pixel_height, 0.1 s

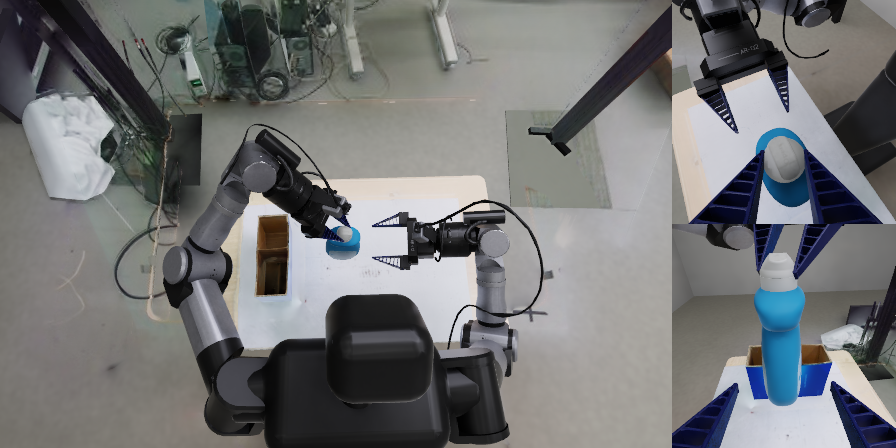R 113 1012 288, -98 18 3, 3 0 100, 84. L 29 929 286, 69 65 -32, -42 0 -91, 37. Camera 1389, 1 95 31, 100 -1 0

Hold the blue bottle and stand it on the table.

R375242377500500500499 L345232462501499500463
